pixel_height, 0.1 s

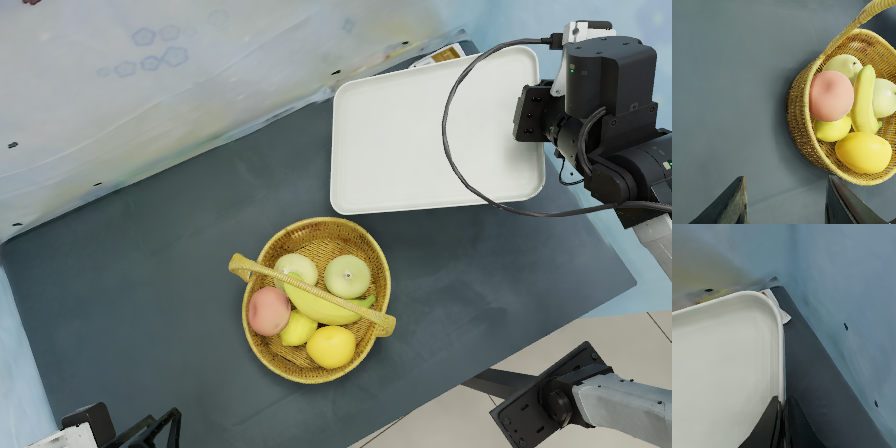R 266 552 315, 3 68 74, 100 -1 -3, 3. L -218 618 -98, 16 72 67, 86 -44 27, 40. Camera 841, 0 97 24, 100 0 0

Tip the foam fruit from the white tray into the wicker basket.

R546118242508531528497 L159423223500500500501
